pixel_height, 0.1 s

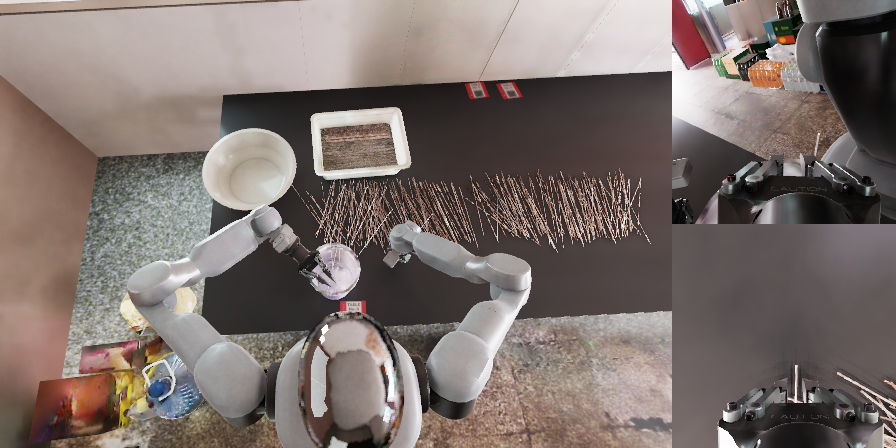R 238 1377 389, 6 100 5, -76 1 65, 16. L -25 1107 231, 68 49 -55, -72 30 -63, 19. Camera 1389, -1 93 37, 100 1 0

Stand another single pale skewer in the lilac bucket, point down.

R396259008500500500484 L331283282500500500501
